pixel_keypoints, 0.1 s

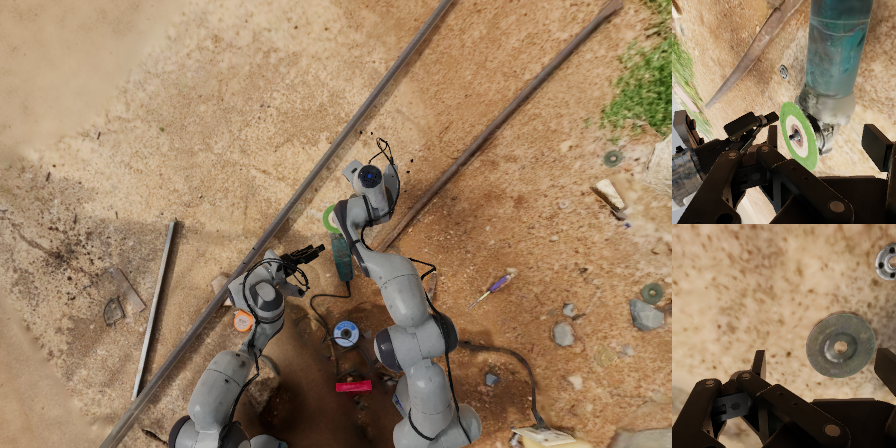R 101 -117 1492, 2 4 100, -6 100 -4, 88. L -65 82 1422, 75 -42 51, -54 6 84, 73. Camera 1548, 0 -5 -100

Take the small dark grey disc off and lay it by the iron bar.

R527456495520440496530485494 L452543522478515498483515503
